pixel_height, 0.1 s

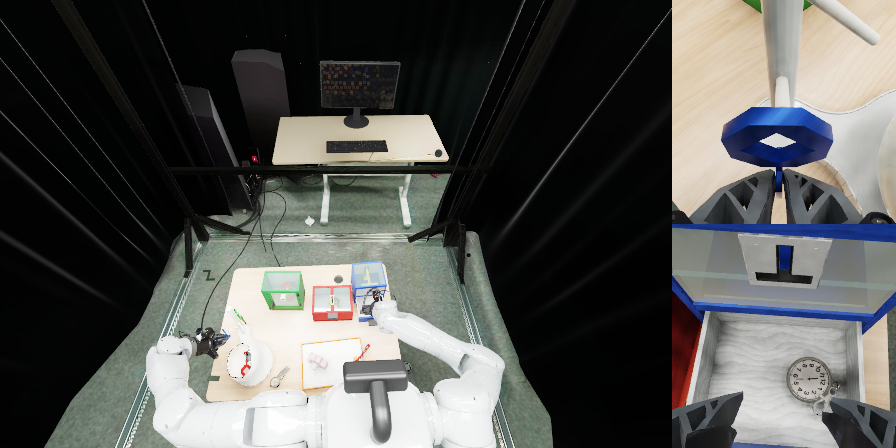R 155 1173 495, -6 86 51, 99 -1 13, 49. L -476 1200 377, 46 76 45, 70 0 -72, 3. Camera 1274, -1 77 64, 100 1 0

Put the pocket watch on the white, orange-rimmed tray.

R373306078507509499501 L229337065500500500497
